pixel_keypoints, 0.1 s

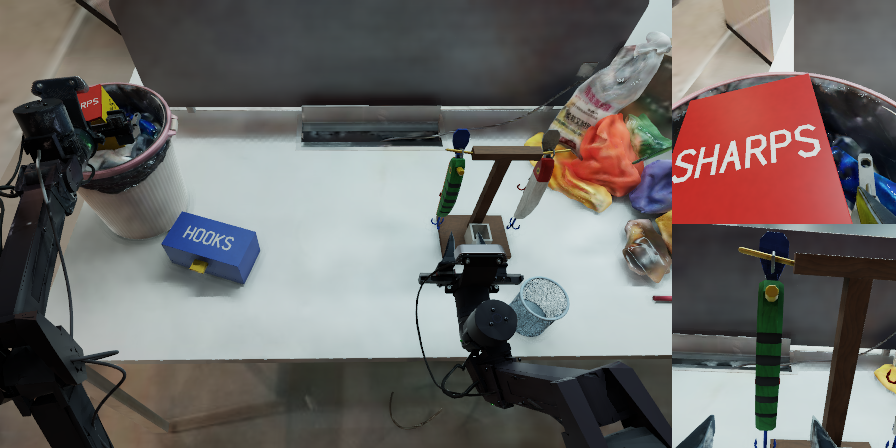R 229 28 811, 2 -86 50, 100 1 -1, 44. L -448 -184 823, -23 -53 82, 97 -20 14, 87. Camera 867, 1 -57 -82

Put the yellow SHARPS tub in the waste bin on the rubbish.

R636619500608523500647524500 L236397480286349484220365483
